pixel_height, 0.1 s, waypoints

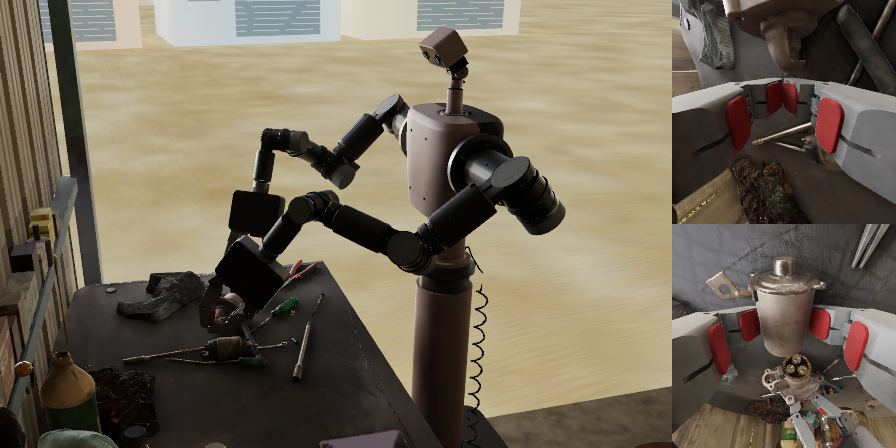R -250 831 1772, -15 92 -36, 93 1 -36, 45. L -306 821 1519, -56 80 23, 74 60 -29, 11. Base. Camera 856, 0 34 94, 100 0 0

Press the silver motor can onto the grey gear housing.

R246287025499500501498 L210328031500500500499 B500500501
